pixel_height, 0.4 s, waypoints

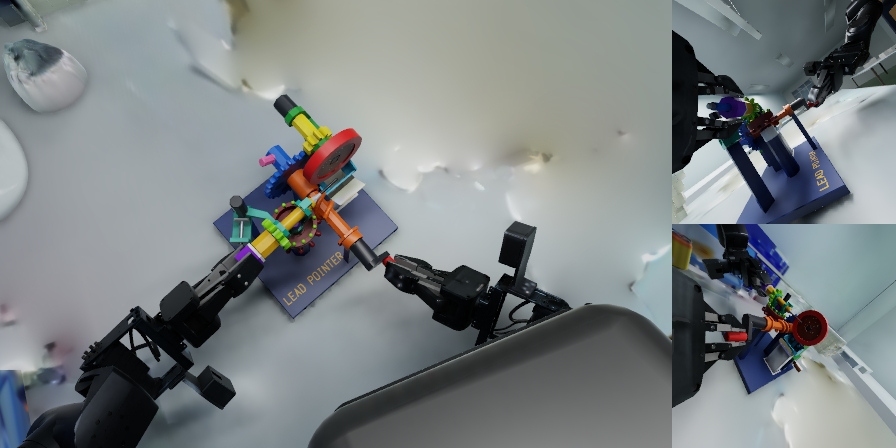R 90 784 134, -83 34 45, 54 69 48, 16. L -120 721 134, 72 -1 69, -39 81 43, 33. Camera 907, 0 97 25, 100 0 0

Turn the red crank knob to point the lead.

R398270123500500500484 L247262185514500513474
